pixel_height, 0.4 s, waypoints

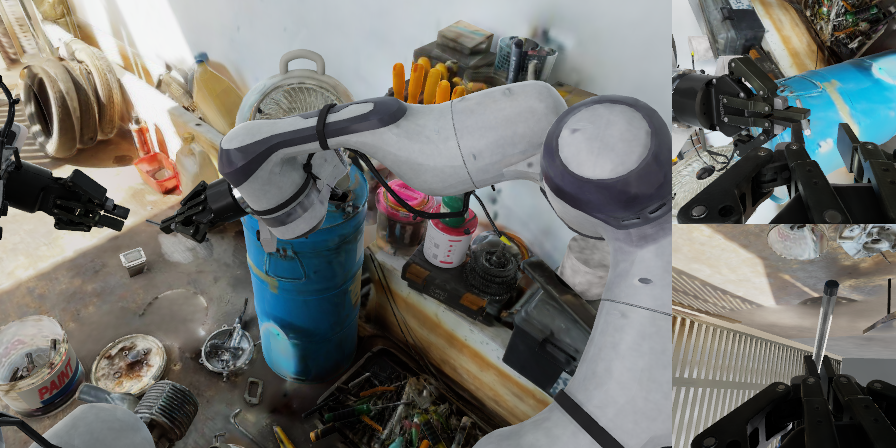R -283 560 609, -86 50 3, 4 14 -99, 7. L -358 529 591, 85 52 8, -53 85 8, 31. Camera 1150, 2 67 74, 100 -2 0

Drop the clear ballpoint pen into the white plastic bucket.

R169225590500500500493 L117212630503499499499
